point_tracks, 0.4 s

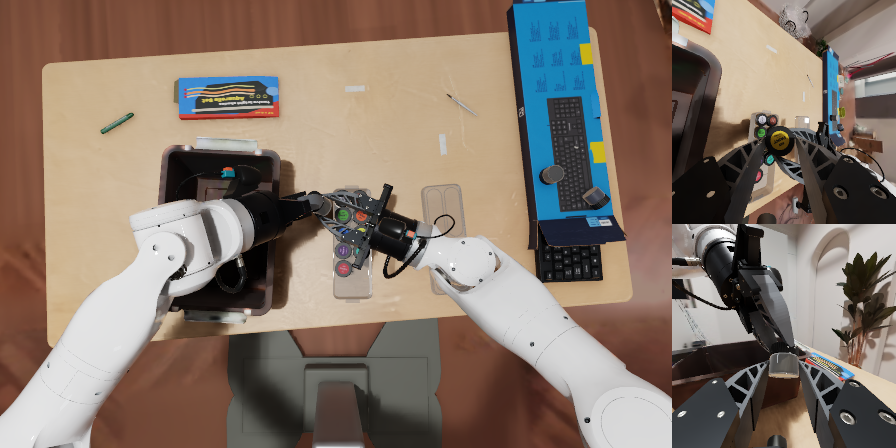R -23 -29 720, -93 -37 4, 37 -92 12, 32. L -43 -34 695, 59 -25 77, 77 -13 -63, 33. Camera 875, 1 -9 -100
0: (388.6, 233.6, 0.716)
1: (316.7, 221.4, 0.717)
2: (328.4, 193.0, 0.723)
10: (256.0, 221.1, 0.603)
11: (322.0, 200.3, 0.678)
12: (298.2, 205.5, 0.712)

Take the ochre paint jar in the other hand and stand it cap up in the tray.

0: (398.2, 235.2, 0.714)
1: (323.7, 228.3, 0.714)
2: (340.2, 188.6, 0.723)
10: (259.4, 231.1, 0.600)
11: (315.6, 212.1, 0.689)
12: (306.0, 212.2, 0.701)
